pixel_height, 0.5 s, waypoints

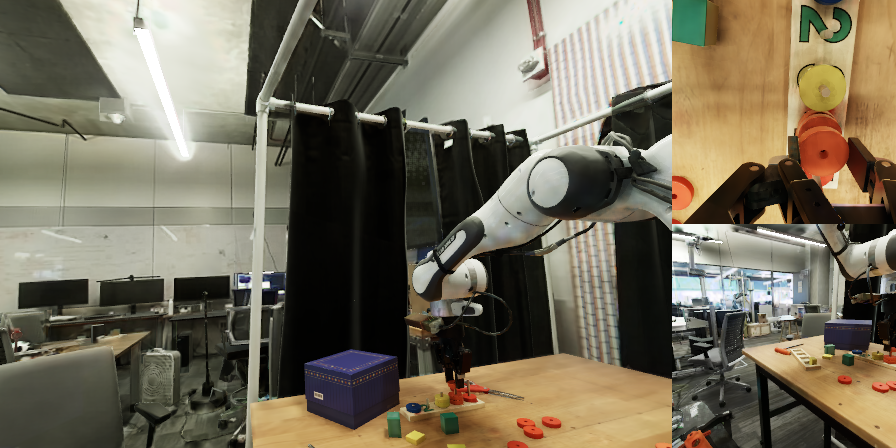R 294 303 907, 0 100 0, -26 0 96, 36. Camera 369, 1 -14 99, 100 5 0

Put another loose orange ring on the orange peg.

R454388048500500500464
